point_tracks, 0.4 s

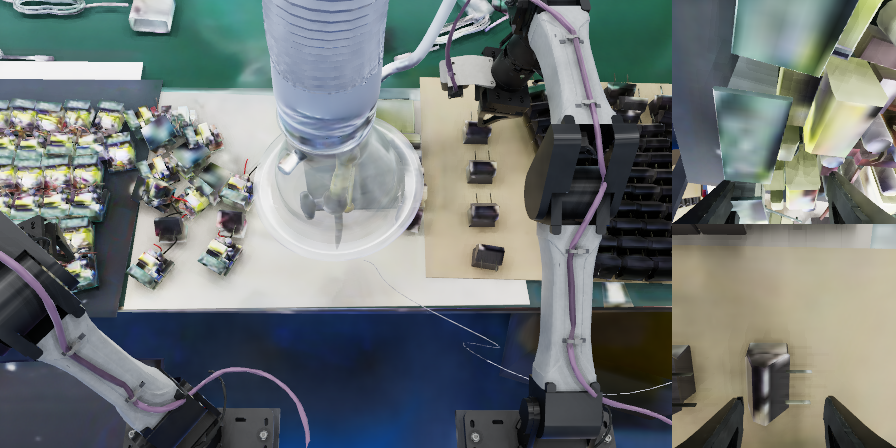R 239 -187 1010, -20 38 90, 1 -92 39, 42. L -401 71 930, 32 34 89, -26 -87 42, 43. Camera 909, 0 -41 -91
0: (517.5, 63.6, 0.901)
1: (484.5, 125.1, 0.998)
2: (481.5, 92.8, 1.022)
10: (4.7, 247.2, 0.824)
11: (66.5, 252.9, 0.944)
12: (69.6, 290.9, 0.917)

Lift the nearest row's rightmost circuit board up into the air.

0: (525.5, 54.9, 0.865)
1: (491.2, 120.9, 0.960)
2: (488.4, 87.8, 0.986)
10: (-1.9, 250.3, 0.762)
11: (64.0, 260.0, 0.880)
12: (66.2, 293.7, 0.858)
